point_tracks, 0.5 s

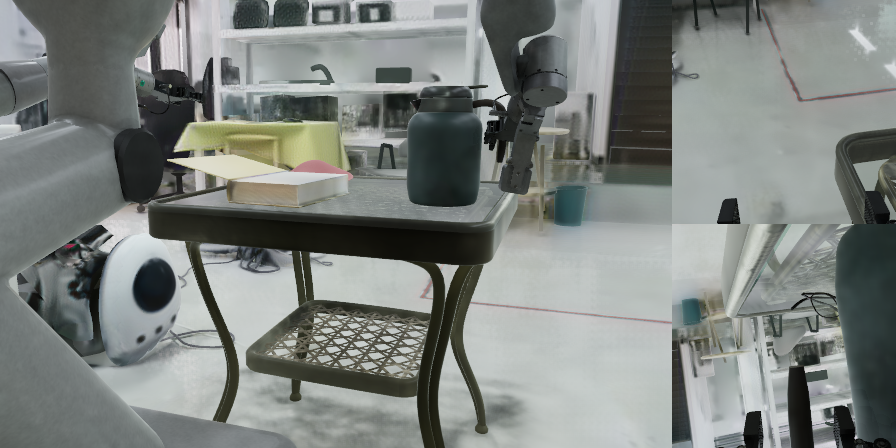R 309 -145 1088, 5 28 96, -99 -11 9, 39. L -353 -296 1431, 47 7 88, 88 5 -47, 70. Camera 500, 0 -98 -18
0: (522.0, 113.9, 0.973)
1: (522.5, 145.5, 1.085)
2: (489.4, 142.2, 1.090)
10: (151.2, 86.1, 1.326)
11: (203.0, 99.1, 1.410)
12: (174.1, 100.8, 1.453)

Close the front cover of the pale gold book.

0: (533.9, 109.7, 0.921)
1: (536.8, 143.6, 1.033)
2: (495.4, 139.2, 1.040)
